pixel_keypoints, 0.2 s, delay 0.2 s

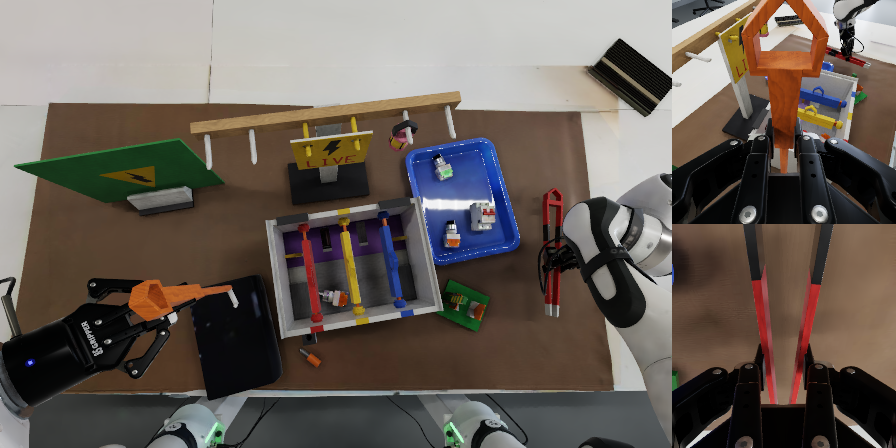R 575 118 812, -6 54 84, 99 10 0, 31. L -210 99 418, 72 -35 59, 52 85 -13, 20. Camera 866, 2 -15 -99

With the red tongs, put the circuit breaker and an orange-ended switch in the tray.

R742536525707566522714567522 L239686500351618503343598497
